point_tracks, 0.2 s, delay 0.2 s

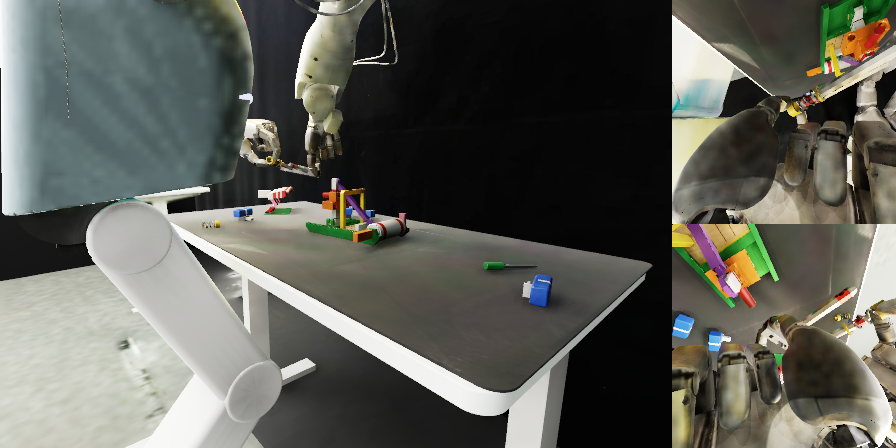R -55 -138 963, -6 100 7, -37 4 -93, 12, tips -33 -86 198, -30 -102 197, -18 -75 101, 2 -78 93, 20 -85 82. L -165 -159 880, 47 86 -21, 81 -52 -29, 17, tips -43 87 193, -43 113 194, -21 77 100, 0 79 94, 18 86 83. Camera 200, 0 -98 -19
0: (318.8, 129.7, 0.955)
1: (318.6, 174.4, 0.977)
2: (313.7, 173.3, 0.948)
3: (-0.033, -0.086, 0.198)
4: (-0.030, -0.102, 0.197)
5: (-0.018, -0.075, 0.101)
6: (0.002, -0.078, 0.093)
7: (0.020, -0.085, 0.082)
10: (250.4, 123.0, 0.905)
11: (276.0, 156.8, 0.875)
12: (265.0, 165.1, 0.885)
13: (-0.043, 0.087, 0.193)
14: (-0.043, 0.113, 0.194)
15: (-0.021, 0.077, 0.100)
16: (0.000, 0.079, 0.094)
17: (0.018, 0.086, 0.083)

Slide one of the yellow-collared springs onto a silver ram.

0: (319.0, 129.8, 0.955)
1: (317.9, 174.3, 0.972)
2: (314.8, 173.6, 0.953)
6: (0.002, -0.078, 0.094)
10: (252.2, 123.7, 0.912)
11: (275.0, 159.1, 0.884)
12: (269.1, 163.5, 0.889)
